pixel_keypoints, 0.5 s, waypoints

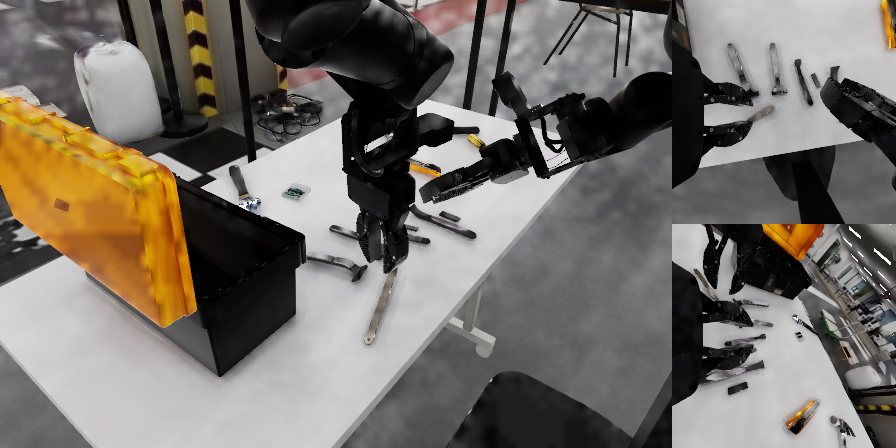R 165 -51 868, -76 36 54, 57 -1 82, 33. L 71 52 773, 7 78 62, 66 43 -62, 27. Camera 544, 0 -82 -57

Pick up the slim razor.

R673335529598356507610397492 L526403598526514573532488584
